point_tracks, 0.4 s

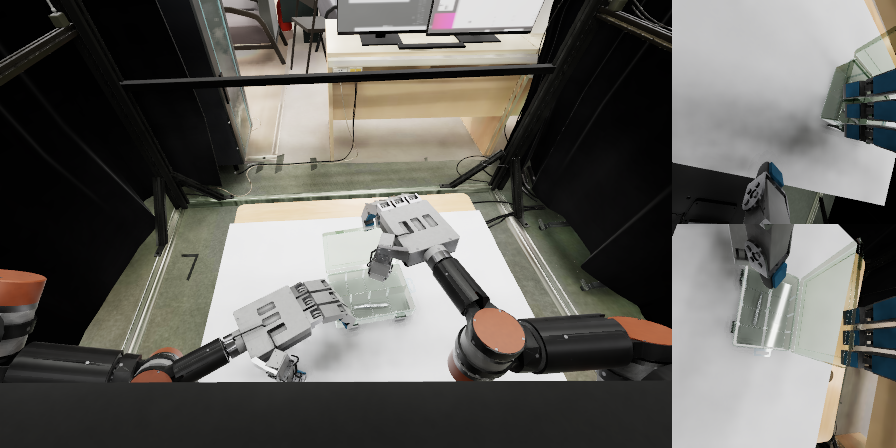R 100 73 646, -4 67 74, -25 71 -66, 105, tips -101 -46 146, -141 -170 142, -113 -188 139, -83 -202 138. L -55 270 618, 9 66 74, 46 -69 56, 116, tips -103 43 145, -140 179 140, -112 197 138, -80 209 137. Base. Head 0 50. Camera 701, -1 -64 -77
0: (390.4, 220.1, 0.557)
1: (385.0, 236.0, 0.687)
2: (376.3, 280.4, 0.605)
3: (-0.101, -0.046, 0.146)
4: (-0.141, -0.170, 0.142)
5: (-0.113, -0.188, 0.139)
6: (-0.083, -0.202, 0.138)
10: (300.1, 328.8, 0.529)
11: (325.5, 322.9, 0.656)
12: (292.8, 383.0, 0.580)
13: (-0.103, 0.043, 0.145)
14: (-0.140, 0.179, 0.140)
15: (-0.112, 0.197, 0.138)
16: (-0.080, 0.209, 0.137)
base: (0.000, 0.000, 0.000)
head: (0.000, 0.874)

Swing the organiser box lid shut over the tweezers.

0: (396.8, 229.7, 0.539)
1: (389.4, 242.3, 0.671)
2: (381.0, 289.8, 0.591)
4: (-0.141, -0.171, 0.142)
6: (-0.083, -0.203, 0.138)
10: (300.3, 328.9, 0.529)
11: (325.6, 322.9, 0.656)
12: (292.9, 383.2, 0.580)
15: (-0.111, 0.196, 0.138)
head: (0.000, 0.872)
